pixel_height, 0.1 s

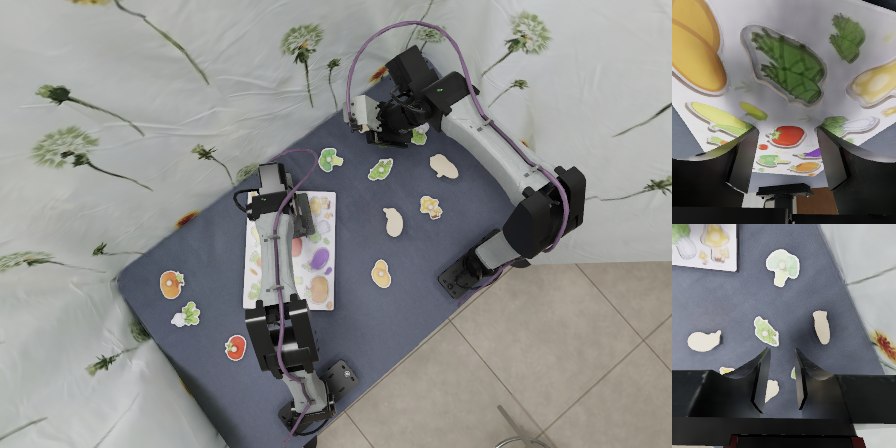R 101 823 288, -53 84 -4, -7 0 100, 30. L -112 948 81, -1 100 2, 98 0 21, 72. Camera 964, 0 99 11, 100 0 0

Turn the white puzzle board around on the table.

R381138142500500500501 L295237028499533500487
